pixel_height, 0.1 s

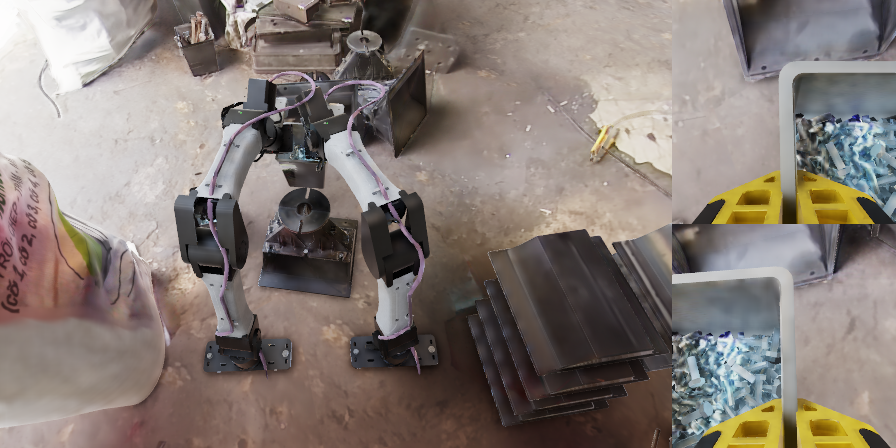R -29 709 641, 1 80 60, 99 7 -10, 4. L -146 717 667, 14 82 56, 99 -10 -10, 4. Camera 921, -1 86 51, 100 1 0

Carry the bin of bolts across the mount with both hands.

R342152211497498501496 L296147204498498501496
